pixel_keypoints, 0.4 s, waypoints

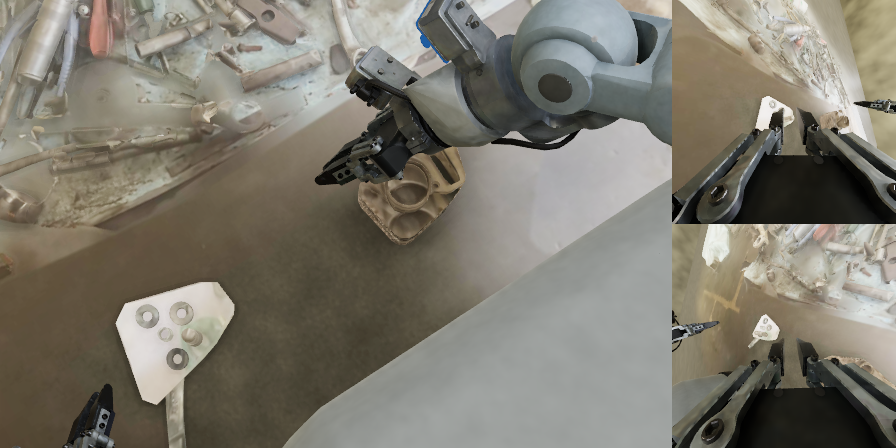R -8 -50 1030, -66 29 70, 40 -65 64, 18. L -223 165 1004, 9 -69 72, 67 -50 -55, 18. Camera 1178, 0 -15 -99

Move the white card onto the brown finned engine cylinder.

R469420615404548583414528585 L244904607299789584293805587
